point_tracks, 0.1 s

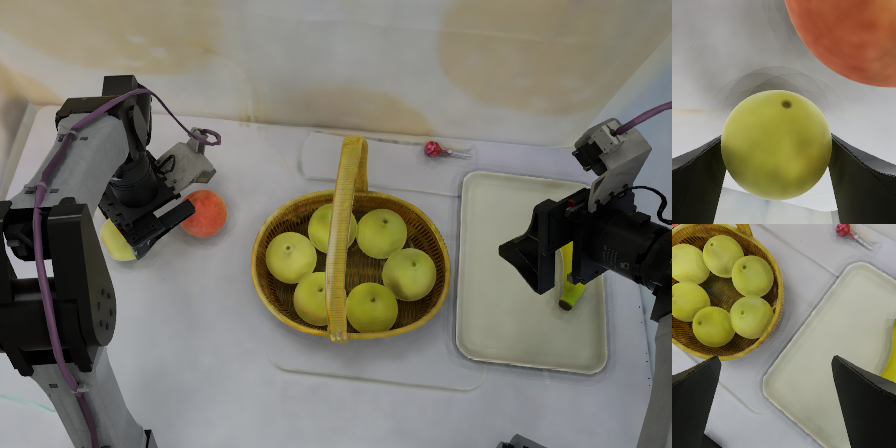R 223 10 676, -52 -36 77, 84 -38 39, 84. L -304 13 889, -7 45 89, 65 70 -30, 70. Camera 864, 2 -40 -92
0: (632.5, 279.1, 0.583)
1: (501.6, 251.8, 0.655)
2: (567.6, 215.5, 0.696)
10: (107.9, 192.8, 0.782)
11: (146.6, 254.9, 0.876)
12: (113.1, 211.8, 0.903)

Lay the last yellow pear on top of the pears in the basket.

0: (632.5, 279.2, 0.583)
1: (501.3, 251.9, 0.655)
2: (567.8, 215.3, 0.696)
10: (107.8, 193.3, 0.780)
11: (144.3, 251.4, 0.876)
12: (116.6, 215.6, 0.899)
